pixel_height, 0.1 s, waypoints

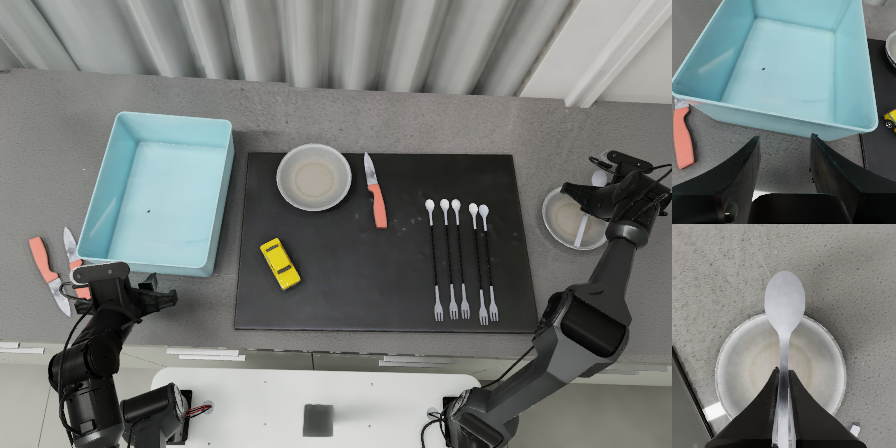R 548 851 392, 17 93 32, 90 -1 -44, 7. L -309 792 209, -2 71 70, 99 -6 9, 39. Camera 921, 3 93 38, 100 -3 0

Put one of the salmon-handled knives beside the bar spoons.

R590206069501500500493 L087288097502464513501
